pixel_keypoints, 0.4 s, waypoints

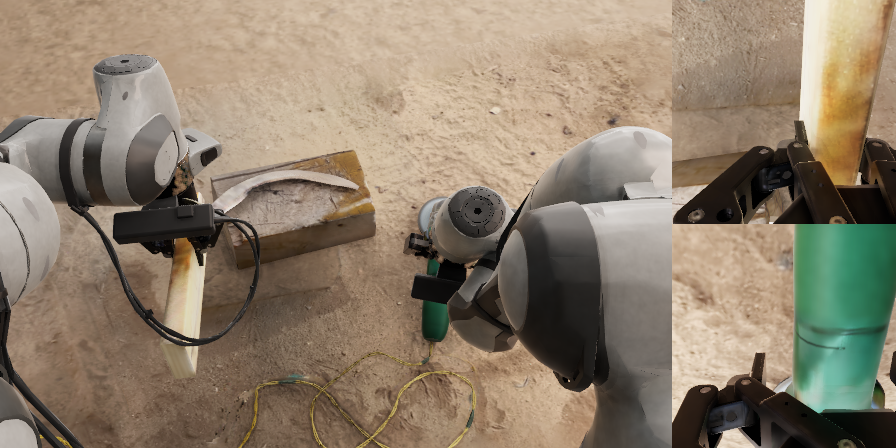R 197 64 1044, 6 23 97, -98 -18 10, 88. L -230 54 896, 2 69 72, -99 11 -7, 31. Camera 963, 0 -53 -85

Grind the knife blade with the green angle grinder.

R615534503626558505589548501 L340501515352570525365567522
